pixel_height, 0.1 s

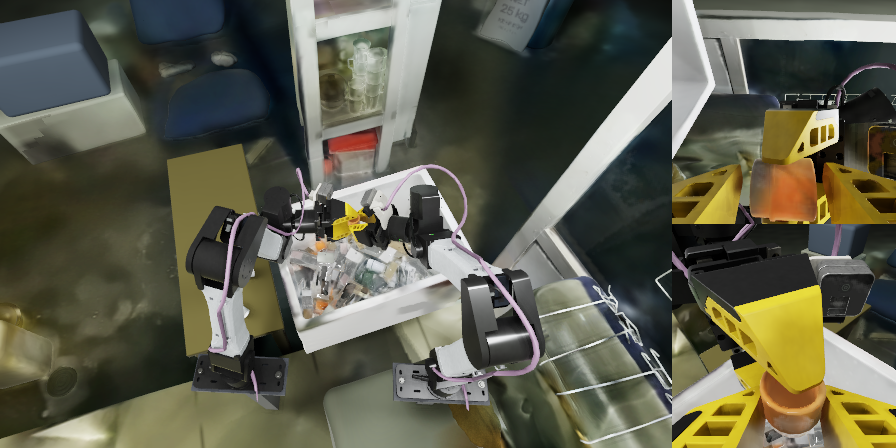R 48 796 479, -86 36 36, 39 2 92, 29. L 39 796 484, 100 1 3, 1 -100 3, 47. Camera 1281, 0 86 51, 100 0 0

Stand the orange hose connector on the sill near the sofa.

R357223485500500500493 L351221485500499500502
